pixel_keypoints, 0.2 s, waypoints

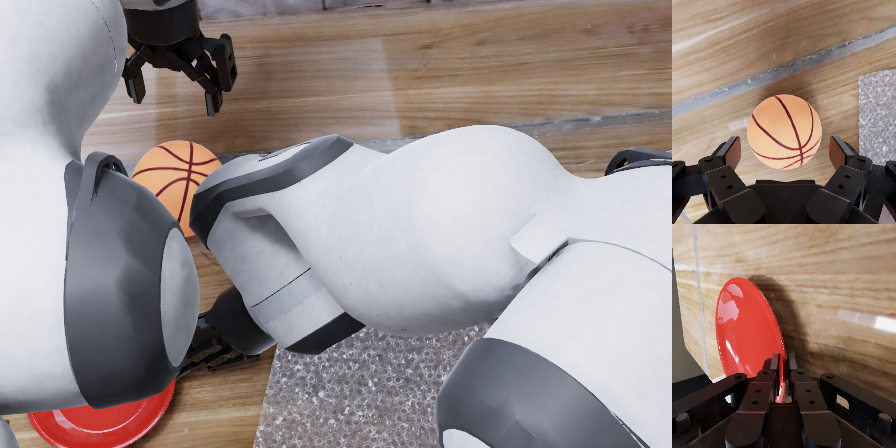R -179 157 946, -73 50 47, 65 31 69, 7. L -180 -139 963, -2 62 79, 98 18 -12, 79. Camera 894, 0 -56 -83

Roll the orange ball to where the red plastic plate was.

R415625480333698483348703479 L326186500385327500297304500
